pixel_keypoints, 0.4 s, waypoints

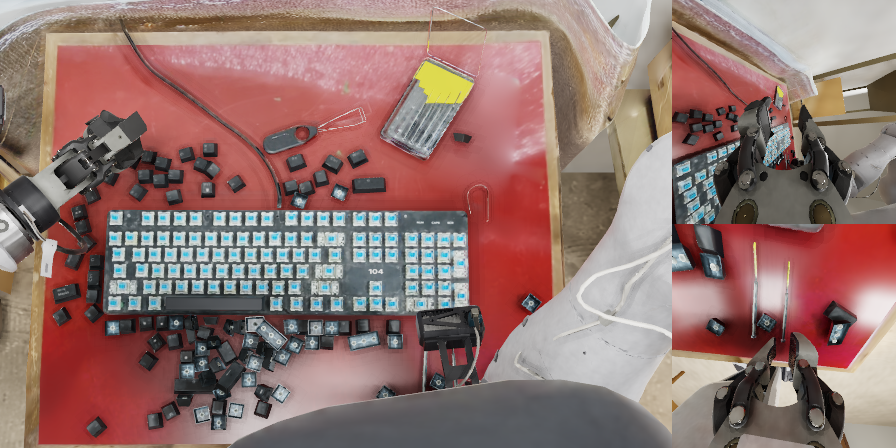R 143 210 968, -2 3 100, 99 -10 2, 17. L -215 -99 871, 68 -64 35, 40 -8 -91, 35. Camera 1005, 0 -22 -97

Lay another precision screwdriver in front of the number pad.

R638753473608725477632723477 L202466500300351498291367502
